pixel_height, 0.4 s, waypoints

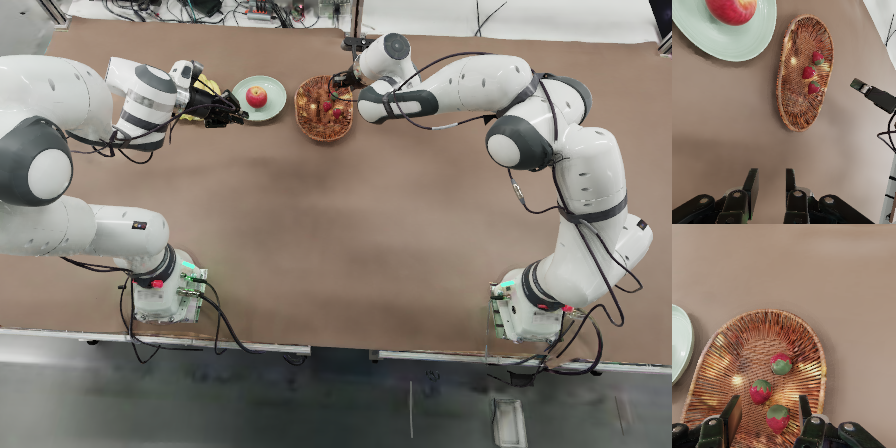R 39 991 878, -33 86 39, 94 26 21, 48. L -263 910 695, 68 70 19, 66 -71 24, 23. Camera 1120, 1 93 37, 100 -1 0

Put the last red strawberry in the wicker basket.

R361094169498500498501 L242118210500500500501
